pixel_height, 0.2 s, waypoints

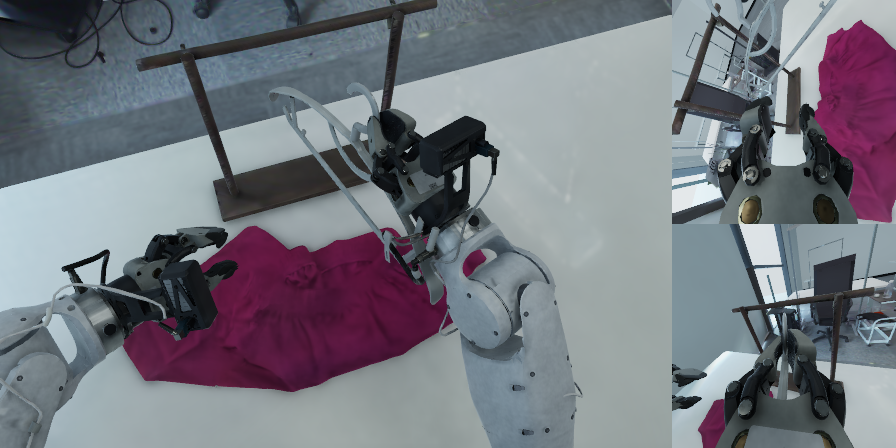R 47 558 367, -55 -17 82, 79 21 57, 6. L -144 652 241, 71 32 62, 28 69 -67, 36. Camera 918, 0 92 39, 100 0 0

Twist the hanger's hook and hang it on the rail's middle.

R341100377511518491494 L220250267500500500501
